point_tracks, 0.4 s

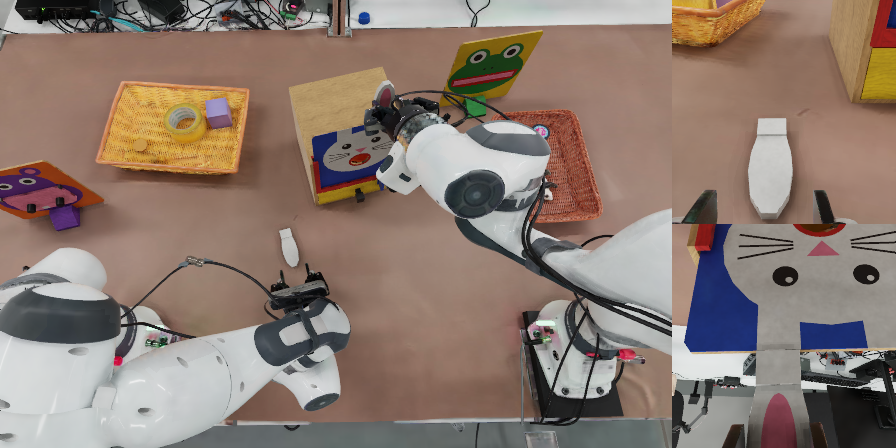R 97 -230 764, -21 -56 80, -96 26 -7, 39. L -102 119 1002, -23 -61 76, 96 -25 8, 57. Camera 1034, -1 -35 -94
0: (409.2, 126.6, 0.668)
1: (401.3, 100.2, 0.766)
2: (371.8, 107.6, 0.762)
10: (303.2, 308.5, 0.912)
11: (310.3, 267.5, 1.006)
12: (280.3, 275.6, 0.999)

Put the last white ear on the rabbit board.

0: (408.9, 127.7, 0.673)
1: (391.6, 103.3, 0.769)
2: (381.7, 105.8, 0.768)
10: (303.2, 308.5, 0.911)
11: (310.3, 267.5, 1.005)
12: (280.1, 275.7, 0.999)
